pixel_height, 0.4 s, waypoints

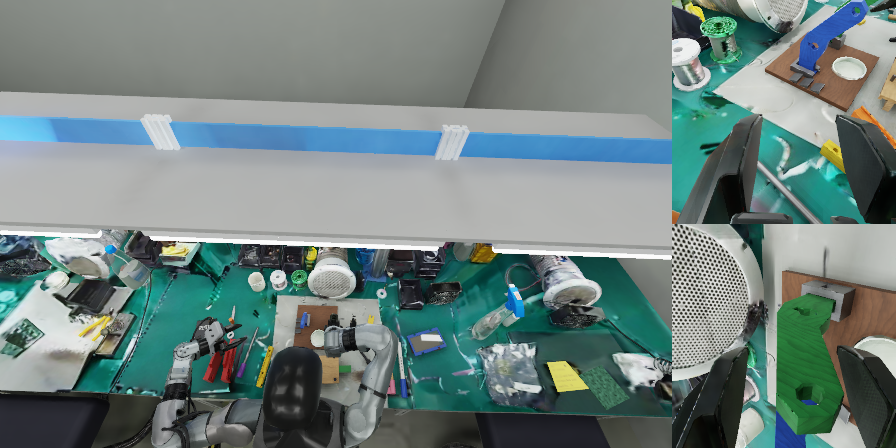R 13 971 354, 2 73 68, -2 68 -73, 48. L -297 934 305, 78 37 49, 53 0 -85, 42. Camera 1090, 2 76 64, 100 -2 0

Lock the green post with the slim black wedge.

R334327150498501501501 L241333156500500500501
